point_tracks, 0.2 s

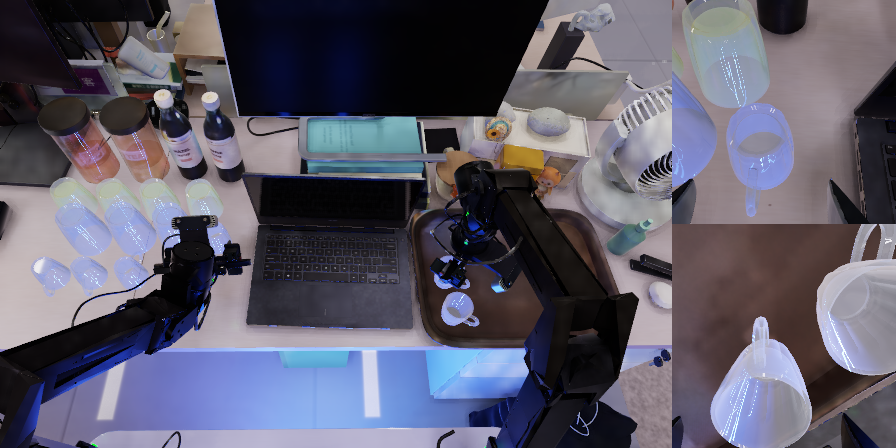R 226 78 847, -3 53 84, -61 66 -44, 74. L -239 43 861, -4 -43 90, 100 -6 2, 63. Camera 847, 2 -51 -86
0: (473.1, 232.0, 0.746)
1: (467.1, 248.1, 0.868)
2: (442.4, 282.7, 0.827)
10: (196.6, 280.4, 0.753)
11: (233.4, 245.1, 0.861)
12: (190.1, 247.5, 0.860)

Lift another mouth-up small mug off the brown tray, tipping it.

0: (468.7, 236.4, 0.762)
1: (463.0, 250.7, 0.884)
2: (438.9, 285.2, 0.844)
10: (194.2, 282.3, 0.745)
11: (243.1, 247.3, 0.849)
12: (188.8, 250.9, 0.859)
